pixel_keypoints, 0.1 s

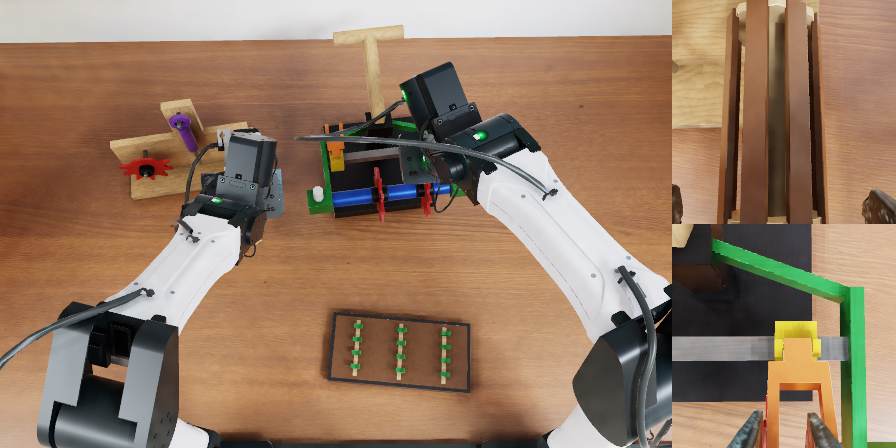R 133 -100 802, -1 -13 99, 99 -11 0, 15. L -147 -60 881, -16 -26 95, 99 -7 15, 69. Camera 881, -2 -37 -93

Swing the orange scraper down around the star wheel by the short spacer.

R610374483577371483599368485 L406481445436444451373452449
